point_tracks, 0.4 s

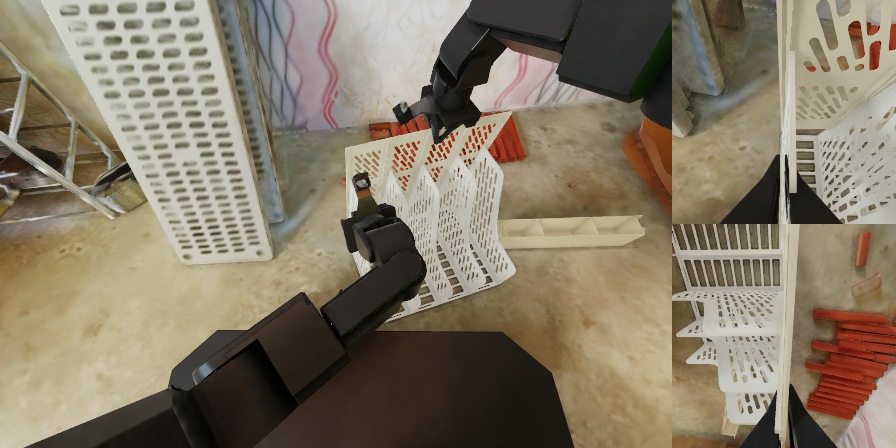R 205 -173 601, 5 48 87, -29 -83 48, 3. L 48 -13 630, -20 -27 94, 95 -29 12, 3. Base. Camera 771, -2 -48 -88
0: (456.0, 84.8, 0.496)
1: (440.8, 141.9, 0.595)
2: (435.6, 134.1, 0.606)
10: (377.4, 234.8, 0.517)
11: (363.8, 216.1, 0.631)
12: (353.5, 219.2, 0.629)
base: (0.000, 0.000, 0.000)

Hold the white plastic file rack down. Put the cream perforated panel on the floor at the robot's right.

0: (459.1, 73.7, 0.480)
1: (442.1, 133.7, 0.580)
2: (437.4, 126.8, 0.590)
10: (379.2, 235.8, 0.517)
11: (364.8, 218.1, 0.632)
12: (355.9, 220.8, 0.630)
